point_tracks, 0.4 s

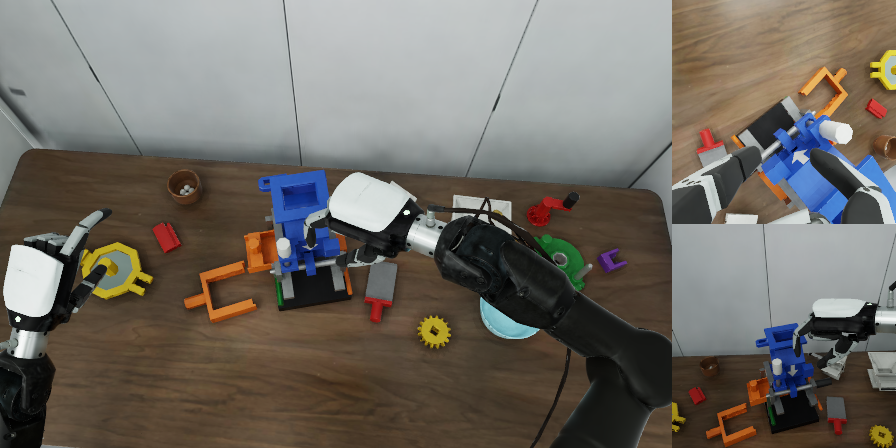R -14 42 789, -37 48 80, -85 -53 -7, 36, tips -6 128 181, -7 183 178, -16 123 108, -30 128 112, -51 130 118. L -348 34 827, 52 -29 80, 30 -82 -49, 93, tips 55 103 169, 52 219 159, 39 129 100, 54 131 101, 76 130 103. Camera 1005, 0 -44 -90
0: (359.9, 211.6, 0.694)
1: (343.1, 262.9, 0.791)
2: (310.0, 242.5, 0.787)
3: (-0.006, 0.128, 0.181)
4: (-0.007, 0.183, 0.178)
5: (-0.016, 0.123, 0.108)
6: (-0.030, 0.128, 0.112)
7: (-0.051, 0.130, 0.118)
10: (29.8, 275.9, 0.731)
11: (110.1, 216.0, 0.799)
12: (103.3, 275.2, 0.855)
13: (0.055, 0.103, 0.169)
14: (0.052, 0.219, 0.159)
15: (0.039, 0.129, 0.100)
16: (0.054, 0.131, 0.101)
17: (0.076, 0.130, 0.103)

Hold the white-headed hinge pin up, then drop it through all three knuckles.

0: (325.0, 212.5, 0.688)
1: (317.6, 255.2, 0.795)
2: (283.7, 235.9, 0.790)
3: (-0.005, 0.129, 0.181)
10: (29.7, 275.8, 0.731)
11: (110.3, 215.2, 0.798)
12: (103.2, 275.9, 0.856)
14: (0.052, 0.218, 0.160)
